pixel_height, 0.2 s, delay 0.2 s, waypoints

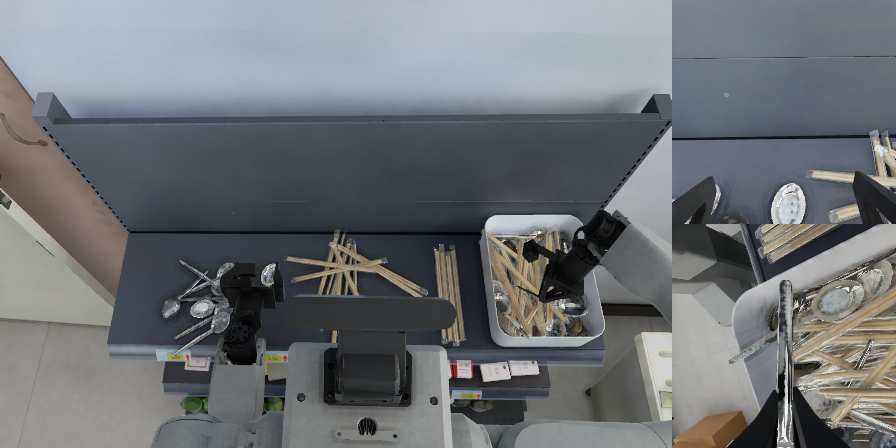R 426 1166 429, -37 88 -29, 32 41 85, 9. L -203 1179 507, 4 32 95, 100 -2 -4, 89. Camera 1330, -2 89 46, 100 2 0

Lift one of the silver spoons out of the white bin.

R537297164499500499491 L259267153499503497460
